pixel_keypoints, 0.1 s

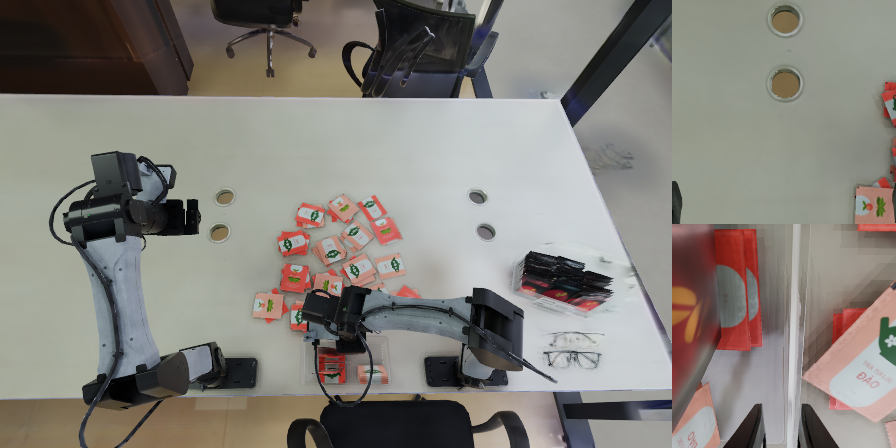R 33 278 879, 0 51 86, -2 -86 51, 18. L -338 -13 747, -4 -2 100, 100 -2 4, 98. Camera 969, 2 -46 -89

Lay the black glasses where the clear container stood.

R515649496513683494512656499 L309490500367490500309491500
